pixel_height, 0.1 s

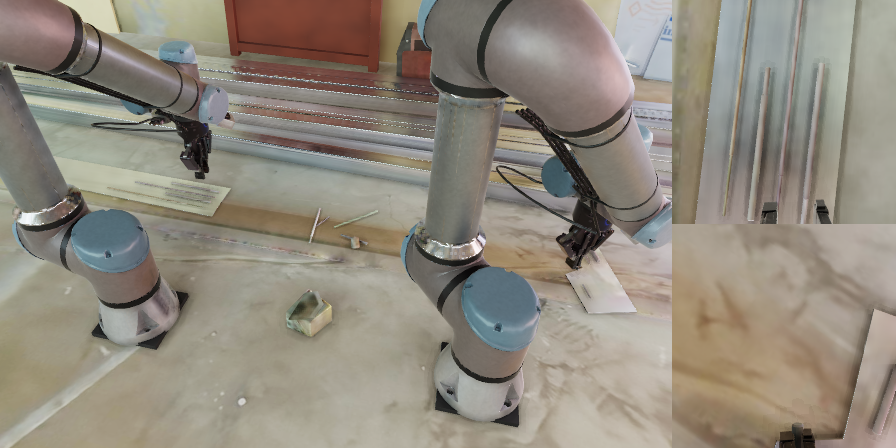R 508 759 757, 0 100 0, 94 0 35, 6. L -343 721 1044, 0 100 -1, 20 1 98, 24. Camera 795, 0 65 76, 100 0 0

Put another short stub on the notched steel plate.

R599280034500535500494 L202171075500500500499
